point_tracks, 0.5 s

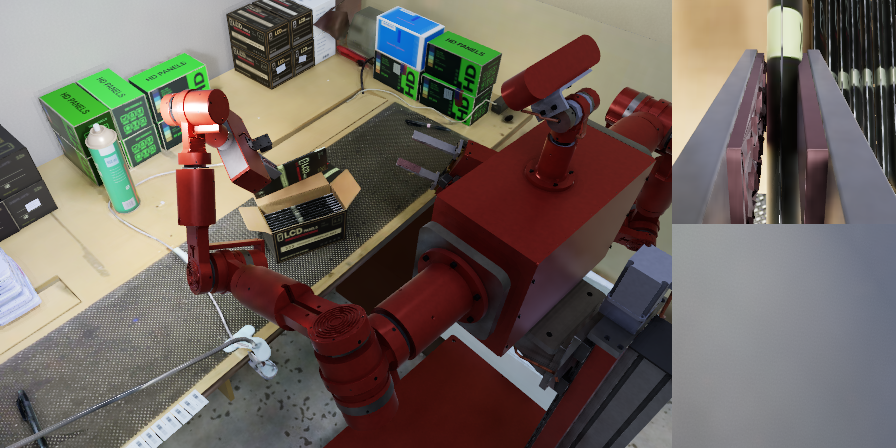R 161 -159 1202, -92 -39 -4, 23 -45 -87, 94. L -130 -109 1147, 42 24 88, 42 81 -42, 8. Camera 977, 0 -69 -72
0: (461.0, 172.4, 1.207)
1: (401.8, 164.9, 1.252)
2: (419.8, 135.2, 1.153)
10: (240.2, 150.2, 1.042)
11: (275.7, 176.1, 1.141)
12: (270.7, 165.8, 1.153)

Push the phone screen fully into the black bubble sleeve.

0: (461.0, 172.3, 1.207)
1: (401.7, 164.8, 1.252)
2: (419.8, 135.1, 1.153)
10: (245.3, 155.1, 1.070)
11: (280.2, 181.1, 1.167)
12: (276.7, 174.2, 1.177)
